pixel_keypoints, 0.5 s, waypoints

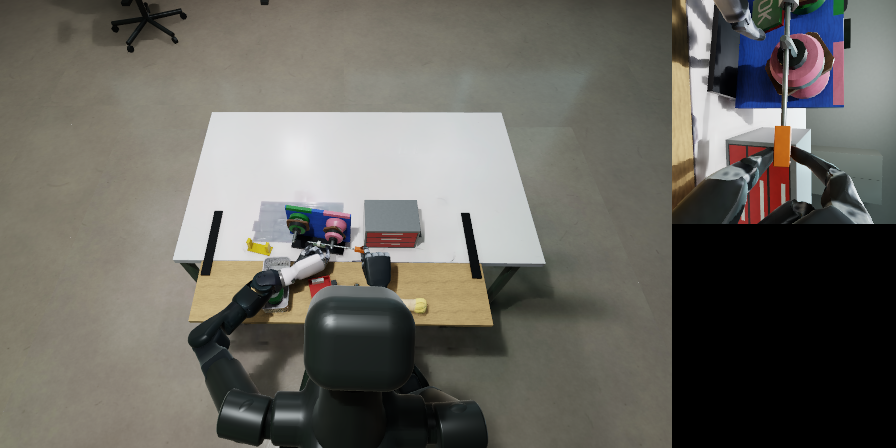R 83 83 1285, -26 -61 75, 1 -77 -63, 12, tips 8 95 172, 9 129 185, -5 90 119, -23 94 124, -42 95 121. L -57 77 1331, 16 -78 61, 99 13 -9, 39, tips -14 106 165, -14 169 173, 1 110 113, 22 112 112, 38 116 113. Camera 1257, -1 -53 -85

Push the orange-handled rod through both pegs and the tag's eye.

R530575502517539498518533504t500500500l500500500 L476580500486535501481533499t500499500i500500500l500500500
